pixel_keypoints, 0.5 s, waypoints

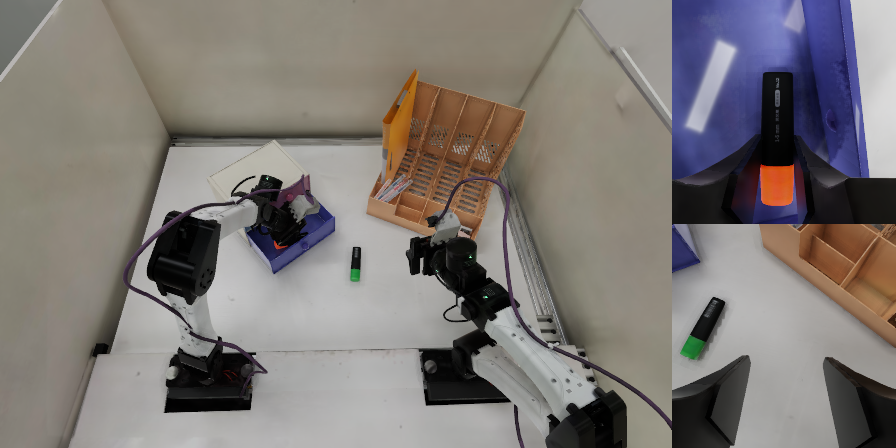R 211 63 921, -29 -49 82, 95 -23 20, 59. L -128 39 1068, 50 26 82, 46 73 -51, 27. Camera 969, 1 -52 -85

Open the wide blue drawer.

R610582506570547511601535509 L430504500458524506455517493
